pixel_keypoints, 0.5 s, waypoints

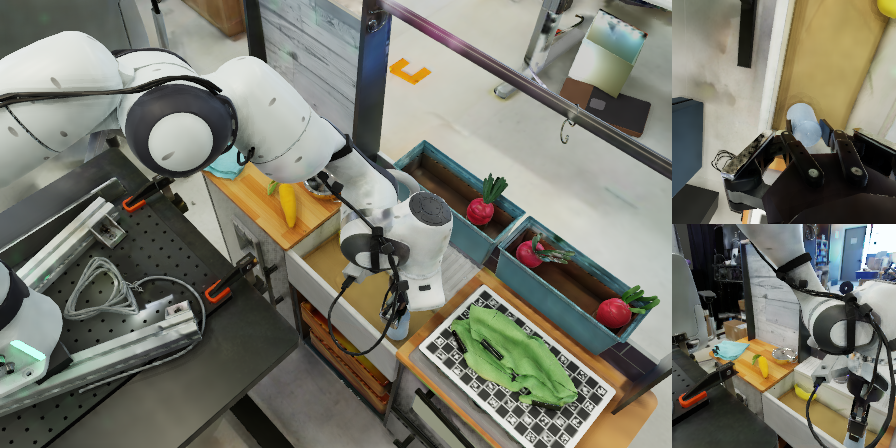R 127 185 1140, -6 61 79, 56 -64 53, 39. Camera 1044, -1 -56 -83

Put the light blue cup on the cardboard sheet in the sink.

R575598519563649526567639508
